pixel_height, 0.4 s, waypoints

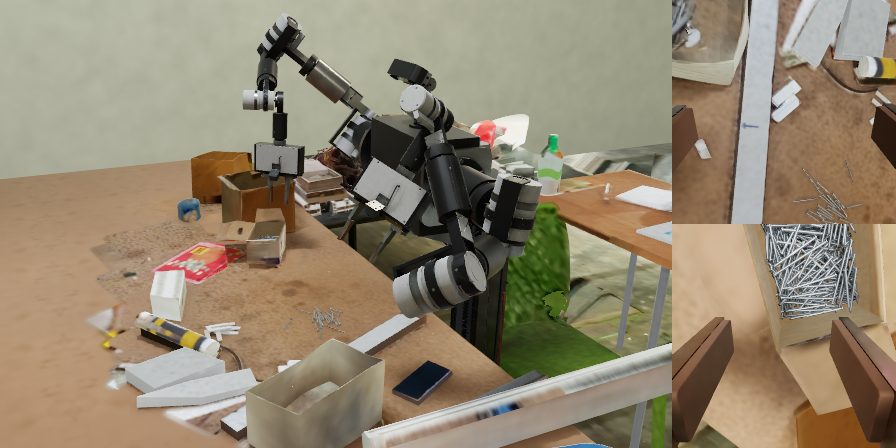R -172 649 1995, -4 100 -5, -95 -2 30, 42. L 45 519 1295, -53 83 -18, -75 -36 55, 74. Camera 822, 0 34 94, 100 0 0

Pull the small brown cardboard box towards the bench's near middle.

R280217131506475496501
